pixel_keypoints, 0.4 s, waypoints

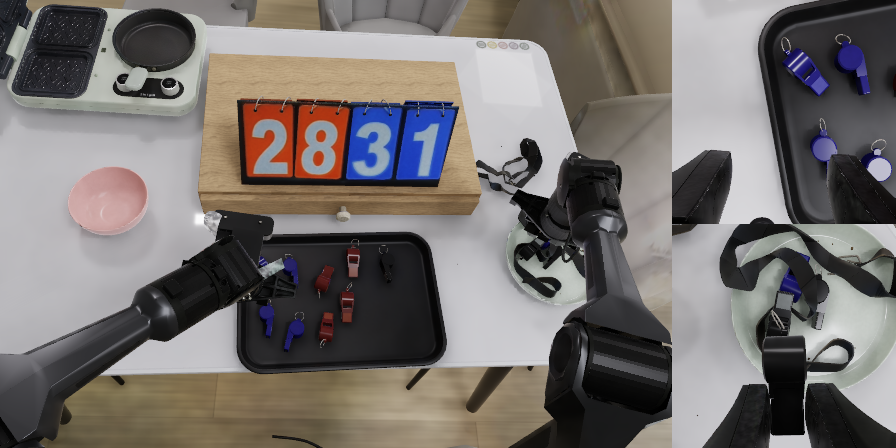R 341 16 858, 15 31 94, 80 52 -30, 16. L -139 83 770, -9 13 99, 97 22 6, 46. Camera 869, 10 -47 -88

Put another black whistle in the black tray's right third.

R731473497709501496721510501 L285601393340599414280595406
